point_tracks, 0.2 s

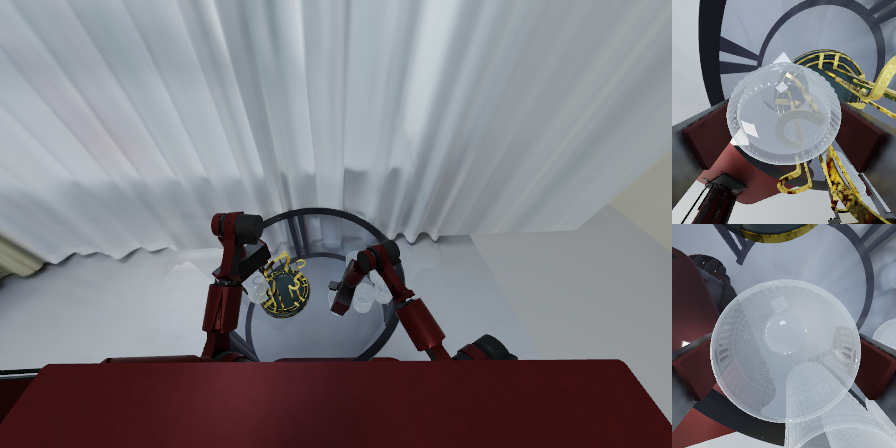R 10 264 815, -24 59 77, 34 -70 63, 78. L -275 194 765, 1 67 74, 61 -59 53, 71. Base. Head 0 48. Camera 858, -1 -67 -74
0: (348.3, 285.3, 0.722)
1: (334.1, 310.9, 0.784)
2: (343.3, 286.1, 0.846)
10: (242.9, 262.4, 0.676)
11: (264.5, 272.4, 0.790)
12: (242.7, 292.3, 0.741)
base: (0.000, 0.000, 0.000)
head: (0.000, 0.837)

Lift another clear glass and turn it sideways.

0: (348.3, 285.2, 0.722)
1: (335.1, 308.4, 0.790)
2: (342.5, 288.3, 0.840)
10: (242.9, 262.4, 0.676)
11: (263.0, 273.8, 0.786)
12: (244.4, 290.8, 0.744)
